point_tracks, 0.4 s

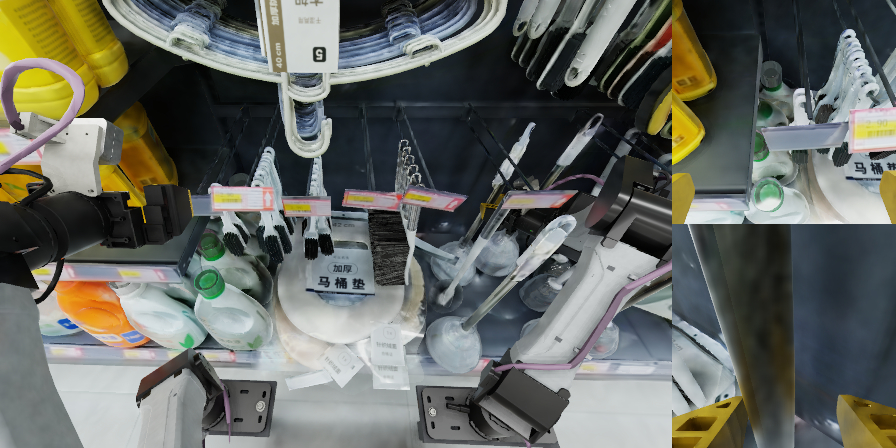R 406 -55 737, -55 -48 69, 83 -43 36, 46. L -256 -31 371, 5 -30 95, 100 1 -5, 94. Camera 862, -1 -63 -77
0: (538.2, 225.2, 0.655)
1: (482.5, 208.4, 0.725)
2: (498.4, 198.2, 0.749)
10: (50.4, 229.1, 0.257)
11: (184.9, 200.7, 0.369)
12: (101.2, 199.9, 0.374)

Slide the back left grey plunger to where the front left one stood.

0: (537.0, 225.5, 0.656)
1: (481.4, 208.8, 0.725)
2: (496.8, 198.7, 0.750)
10: (50.4, 229.0, 0.257)
11: (184.9, 200.6, 0.369)
12: (101.3, 199.8, 0.374)
